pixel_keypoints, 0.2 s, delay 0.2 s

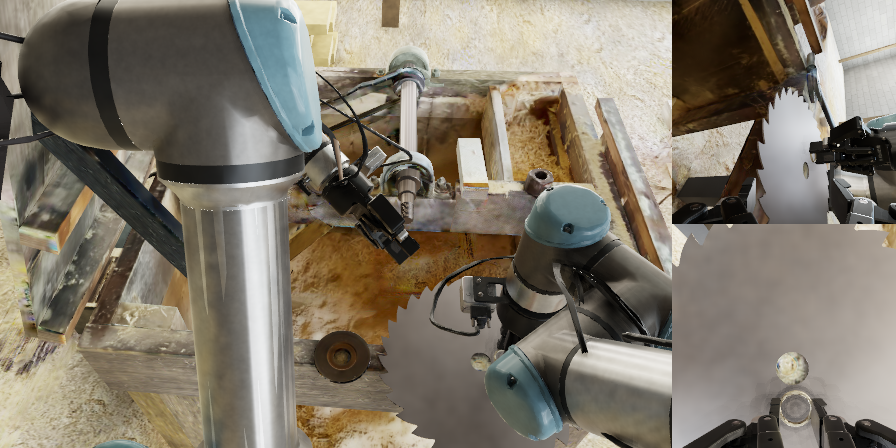R 251 192 787, 4 65 76, 11 -75 65, 29. L 115 48 871, 68 73 -11, 12 -26 -96, 64. Camera 753, -4 -66 -75

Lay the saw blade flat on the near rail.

R682632502666713506663679497 L520463499577534496564551502
